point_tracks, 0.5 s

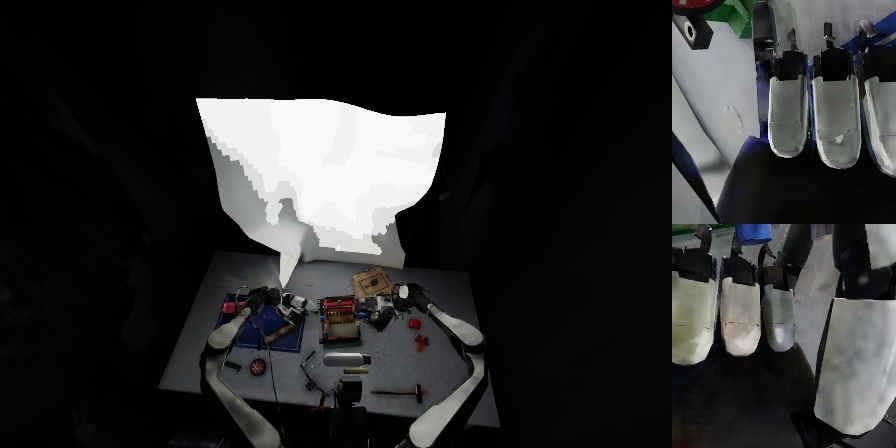R 108 329 1205, -55 -28 79, -1 -94 -34, 18, tips 44 94 68, 46 49 74, 26 76 6, 41 75 -7, 54 72 -21. L -85 346 1193, 97 -22 14, -3 43 90, 70, tips 42 -119 71, 42 -23 75, 25 -71 7, 30 -78 -18, 50 -69 -22. Camera 1209, 1 -64 -77
0: (383.1, 322.1, 1.111)
1: (362.9, 310.0, 1.212)
2: (363.2, 302.0, 1.199)
3: (0.044, 0.094, 0.068)
4: (0.046, 0.049, 0.074)
5: (0.026, 0.076, 0.006)
6: (0.041, 0.075, -0.007)
7: (0.054, 0.072, -0.021)
10: (284.6, 319.1, 1.177)
11: (314.9, 313.1, 1.234)
12: (314.1, 309.4, 1.152)
13: (0.042, -0.119, 0.071)
14: (0.042, -0.023, 0.075)
15: (0.025, -0.071, 0.007)
16: (0.030, -0.078, -0.018)
17: (0.050, -0.069, -0.022)

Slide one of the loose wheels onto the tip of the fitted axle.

0: (383.1, 322.1, 1.111)
1: (362.9, 308.1, 1.209)
2: (363.0, 303.9, 1.202)
10: (279.8, 319.7, 1.176)
11: (310.3, 313.7, 1.236)
12: (309.2, 309.7, 1.149)
14: (0.042, -0.024, 0.075)
